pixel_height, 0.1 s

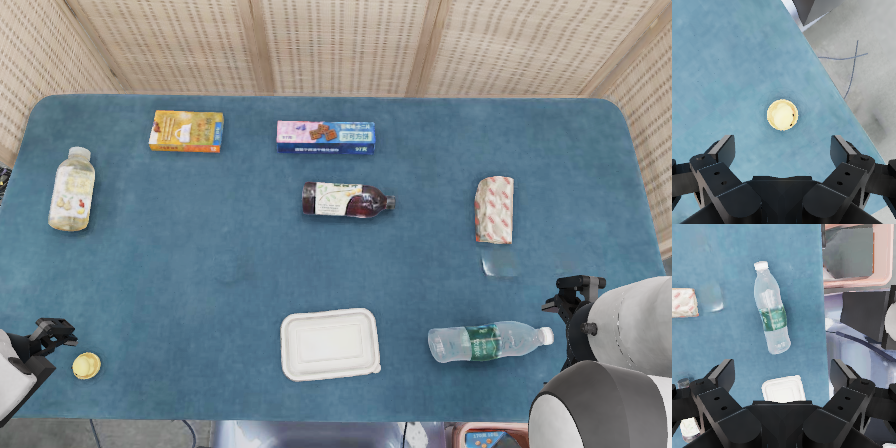R 271 556 42, 0 100 2, -12 2 -99, 85. L -453 760 30, 0 100 0, -60 0 -80, 85. Camera 882, 1 94 34, 100 -1 0

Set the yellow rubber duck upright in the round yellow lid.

done
